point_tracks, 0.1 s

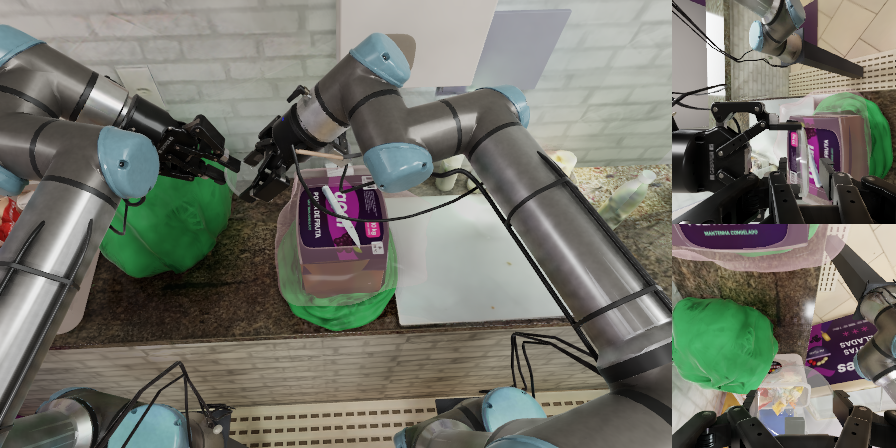R -151 -76 685, -70 43 57, 4 82 -57, 77. L -181 -89 663, 71 37 60, -70 42 57, 36. Camera 981, 0 -56 -83
0: (292.1, 141.3, 0.617)
1: (249.8, 159.3, 0.713)
2: (245.2, 202.1, 0.658)
10: (155.5, 133.9, 0.591)
11: (217.5, 178.6, 0.679)
12: (235.9, 161.9, 0.647)

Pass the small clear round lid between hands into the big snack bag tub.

0: (292.1, 141.4, 0.617)
1: (248.8, 167.7, 0.701)
2: (246.2, 192.7, 0.669)
10: (158.3, 136.1, 0.594)
11: (219.7, 180.3, 0.682)
12: (238.2, 163.6, 0.650)
